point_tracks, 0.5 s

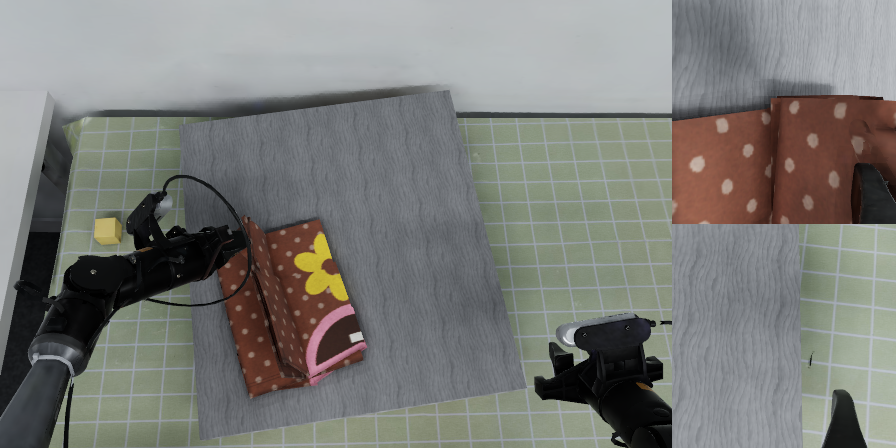R 298 157 787, -9 -25 97, 99 -15 6, 43. L -136 25 858, 63 -23 74, 63 -42 -66, 12. Camera 1005, 0 -38 -93
0: (624.9, 398.8, 0.671)
1: (549.5, 353.5, 0.785)
2: (597.9, 345.6, 0.789)
10: (163.5, 266.9, 0.768)
11: (242.7, 237.7, 0.847)
12: (230.7, 246.9, 0.868)

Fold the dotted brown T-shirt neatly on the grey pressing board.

0: (625.0, 398.7, 0.671)
1: (549.0, 353.6, 0.785)
2: (598.2, 345.6, 0.789)
10: (163.1, 271.3, 0.783)
11: (239.0, 244.6, 0.866)
12: (231.6, 250.4, 0.879)
